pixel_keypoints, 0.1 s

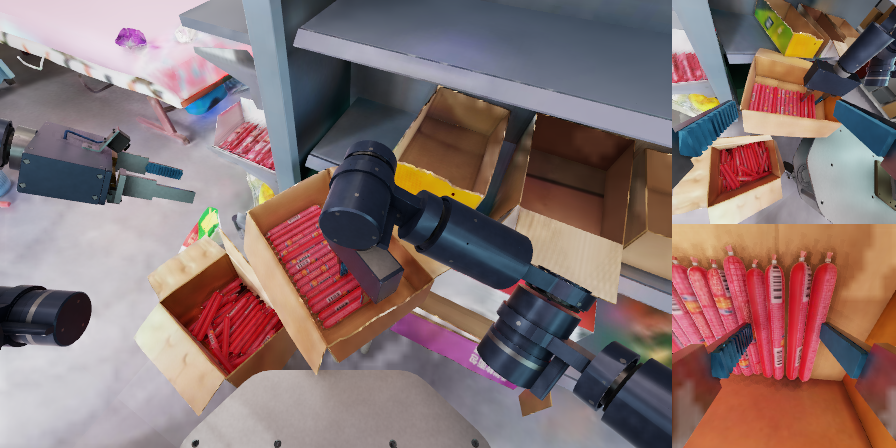R 35 116 618, -1 60 80, 55 67 -50, 65. L -235 -60 475, 76 16 63, 52 43 -74, 92. Base. Camera 1063, 0 -60 -80

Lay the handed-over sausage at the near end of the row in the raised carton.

R521536466505562472529610477 L241406500 B500500500
